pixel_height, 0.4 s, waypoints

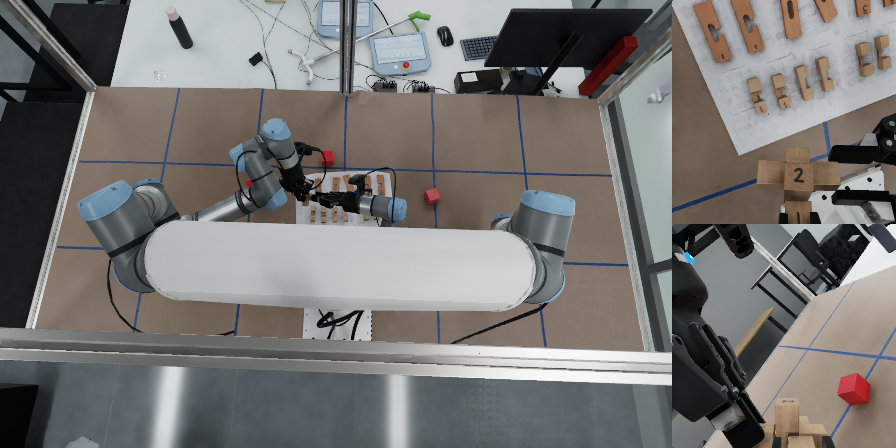R -80 1375 544, -92 28 26, 38 74 56, 31. L -132 1350 533, 18 92 -35, 93 -28 -25, 18. Camera 1635, -1 95 30, 100 1 0

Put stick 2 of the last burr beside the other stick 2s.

R321198263500500500498 L302197286500500500482
